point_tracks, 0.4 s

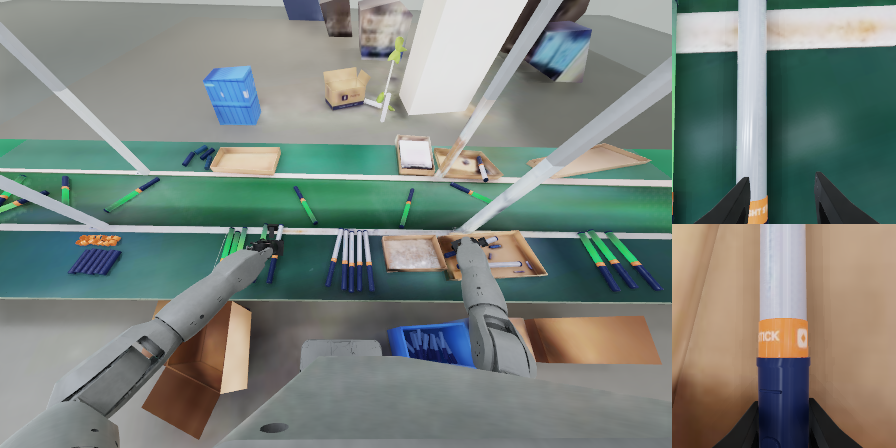R 646 141 980, 41 20 89, 31 89 -35, 26. L -282 107 910, -1 3 100, 100 4 1, 35. Base. Head 0 57. Camera 914, 2 -54 -84
0: (464.3, 249.0, 0.873)
1: (457.6, 246.9, 0.988)
2: (462.3, 255.2, 0.972)
10: (269.2, 248.4, 0.790)
11: (283.5, 246.2, 0.911)
12: (272.0, 245.8, 0.910)
base: (0.000, 0.000, 0.000)
head: (0.004, 0.993)

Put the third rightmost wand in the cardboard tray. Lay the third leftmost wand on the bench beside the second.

0: (465.8, 248.5, 0.872)
1: (458.5, 245.1, 0.988)
2: (464.8, 256.1, 0.967)
10: (294.8, 254.8, 0.787)
11: (306.8, 252.9, 0.906)
12: (295.6, 251.5, 0.908)
